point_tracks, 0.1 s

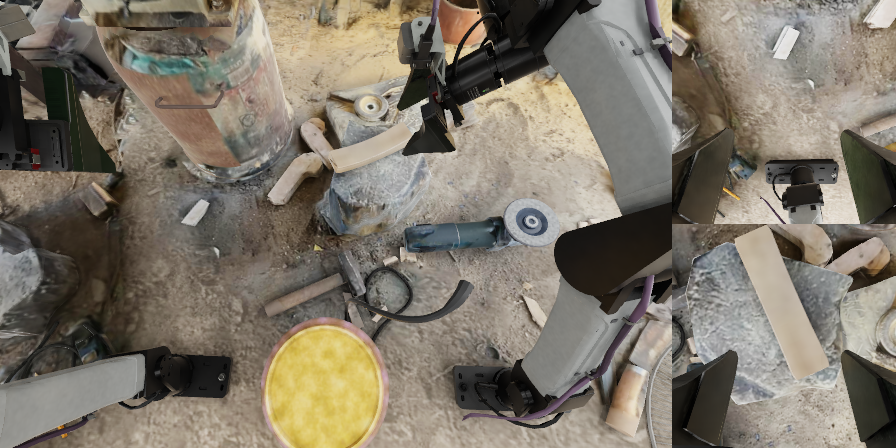R 117 -165 470, -78 22 59, -4 -95 31, 87. L -337 -80 354, 4 -13 99, 100 4 -4, 87. Camera 608, -2 -35 -94
0: (483.2, 90.0, 0.400)
1: (409.4, 153.6, 0.453)
2: (402.2, 100.2, 0.487)
10: (-68.8, 148.3, 0.236)
11: (111.6, 162.4, 0.352)
12: (30.3, 160.0, 0.356)

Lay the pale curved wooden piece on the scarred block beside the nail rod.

0: (475.8, 94.1, 0.403)
1: (404.7, 158.7, 0.446)
2: (393.5, 106.3, 0.484)
